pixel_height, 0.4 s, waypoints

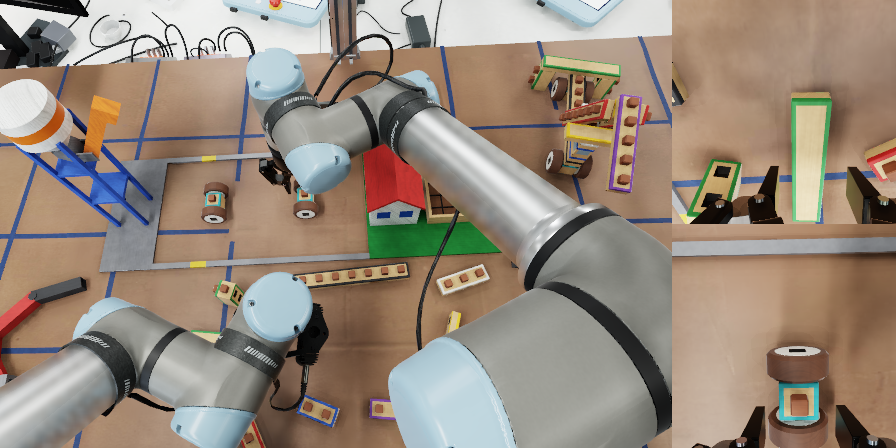R -106 754 419, 0 100 0, 100 0 3, 48. L -197 764 125, -34 94 3, -10 0 -100, 48. Camera 828, -5 91 41, 100 5 0

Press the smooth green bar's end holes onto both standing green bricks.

R303187075500500500501 L244342018500500500500
